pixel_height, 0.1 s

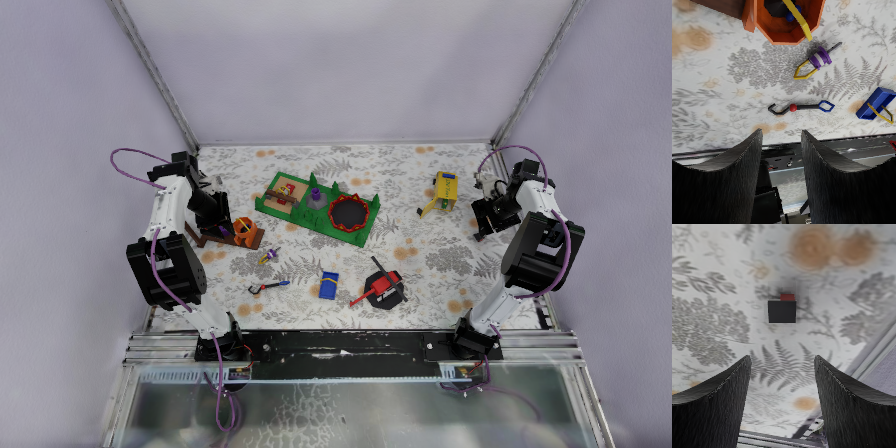R 447 882 494, -9 97 24, 94 1 34, 56. L -319 808 453, 23 97 13, 95 -25 20, 32. Camera 965, -2 86 51, 100 2 0

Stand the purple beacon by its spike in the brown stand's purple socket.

R489230084500500500499 L231236147525522487499
